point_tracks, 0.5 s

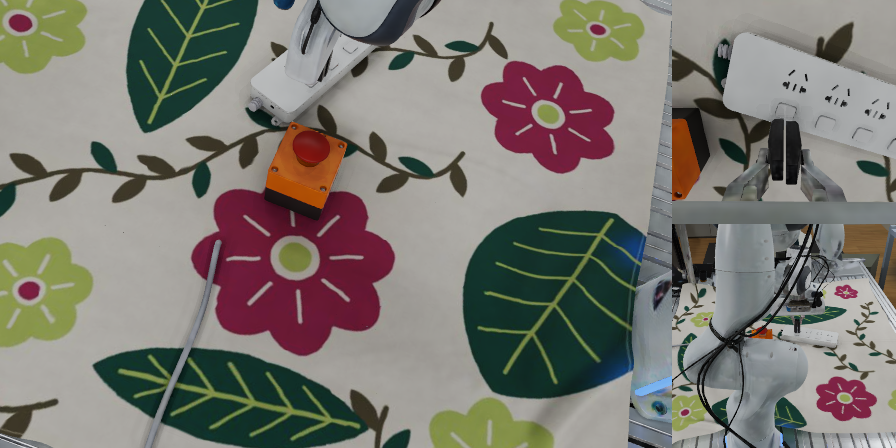R -22 -193 886, -16 48 86, 33 -79 51, 0. Camera 729, 17 -48 -86
0: (333.8, -3.2, 0.783)
1: (315.9, 75.2, 0.881)
2: (321.5, 64.3, 0.891)

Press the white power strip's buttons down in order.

0: (332.4, -5.8, 0.785)
1: (313.4, 72.7, 0.882)
2: (319.1, 61.6, 0.893)
